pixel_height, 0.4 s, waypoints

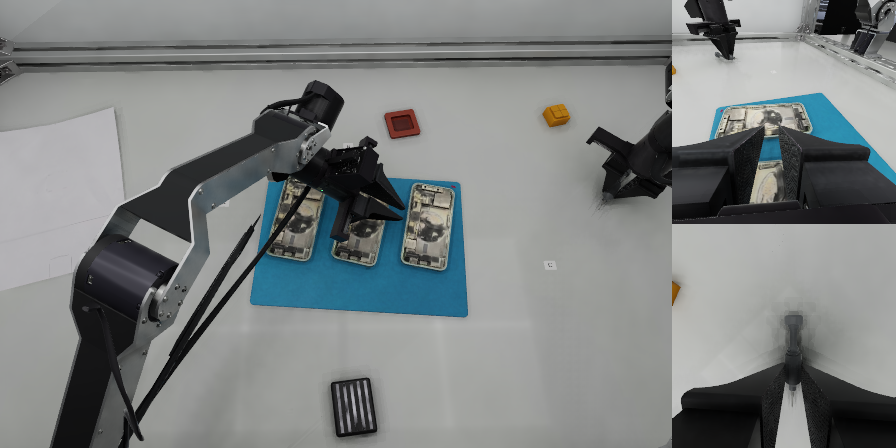R 455 620 342, 1 100 0, 76 0 -65, 16. L 93 587 288, 83 51 -22, -28 4 -96, 19. Camera 636, 0 91 41, 100 0 0

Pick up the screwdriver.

R622179043505500498484 L397212049500500500499
